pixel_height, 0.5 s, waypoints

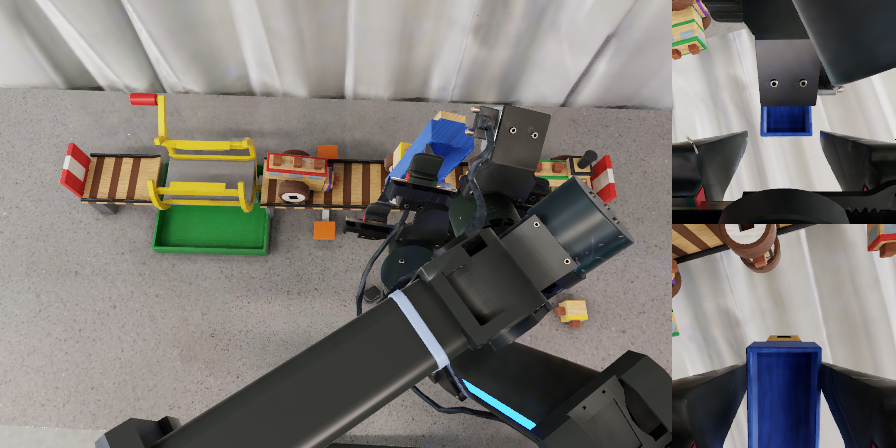R 91 619 266, 3 28 96, -97 -23 10, 52. L 125 479 240, -5 52 85, -96 -25 9, 67. Camera 845, -1 94 33, 100 1 0

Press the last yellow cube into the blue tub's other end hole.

R407189227500500500459 L452150358501501499501
